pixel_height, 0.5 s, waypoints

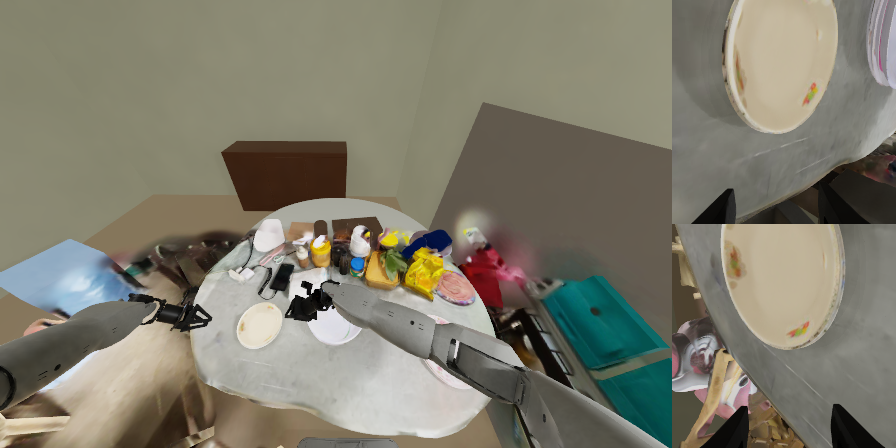R -171 737 326, -72 70 -5, 69 72 7, 39. L -487 735 306, 75 66 7, 66 -75 6, 39. Base. Camera 880, 0 64 77, 100 0 0

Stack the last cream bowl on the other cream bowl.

R291316144500500500501 L208321144499501499501 B500500500
